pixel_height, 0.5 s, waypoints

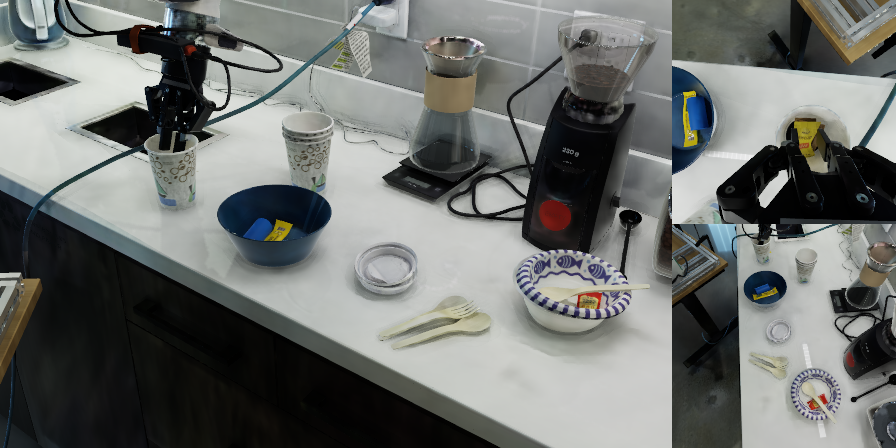R -271 560 1172, -19 93 -32, -85 1 53, 28. Camera 672, 0 52 85, 100 0 0

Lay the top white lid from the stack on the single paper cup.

R200124163503529495499
